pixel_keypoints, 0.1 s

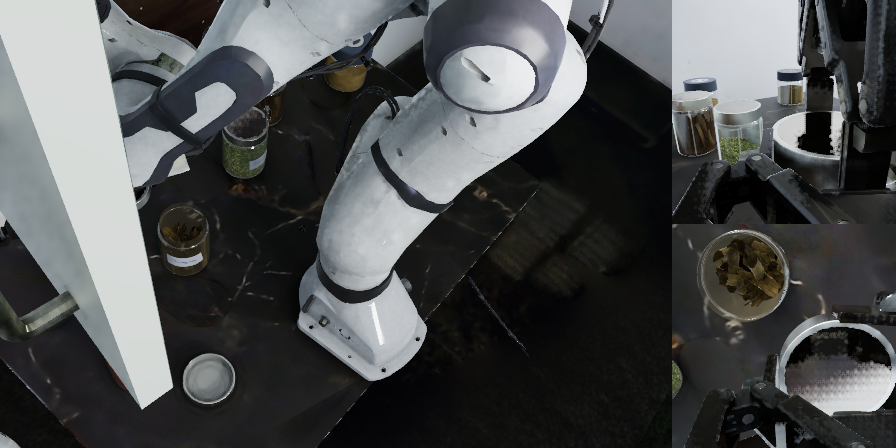R -317 -49 969, -15 50 85, -88 32 -34, 85. L -314 -53 970, 92 -24 30, 35 83 -43, 77. Camera 1004, 15 -50 -85

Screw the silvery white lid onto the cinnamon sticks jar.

R276378500309441493266461508 L205475500294470509286425491
